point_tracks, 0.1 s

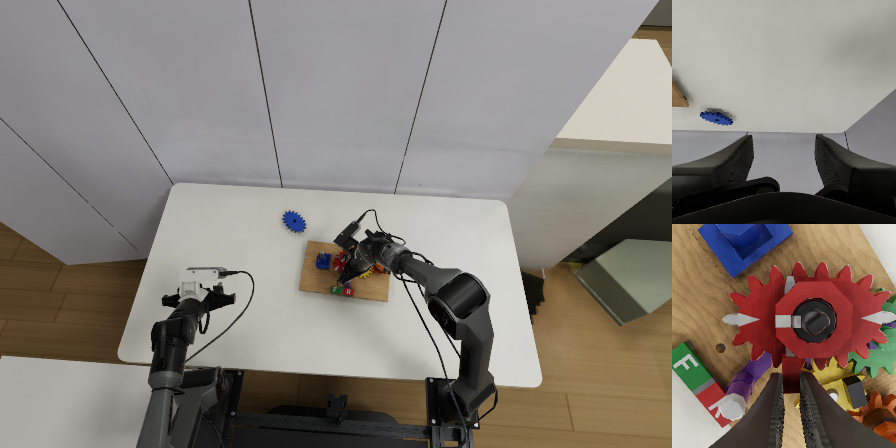R 50 126 1095, -18 33 93, 67 -65 36, 9. L -320 158 944, -4 -23 97, -100 1 -3, 54. Camera 1091, 1 -49 -87
0: (363.4, 257.2, 0.983)
1: (350.0, 270.8, 1.089)
2: (356.5, 263.9, 1.100)
10: (192.2, 308.8, 0.828)
11: (193.3, 287.4, 0.943)
12: (223.0, 286.8, 0.946)

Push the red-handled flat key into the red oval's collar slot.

0: (363.4, 257.2, 0.983)
1: (351.1, 269.8, 1.091)
2: (355.5, 265.0, 1.098)
10: (192.2, 308.9, 0.828)
11: (193.4, 287.5, 0.943)
12: (223.1, 286.9, 0.946)
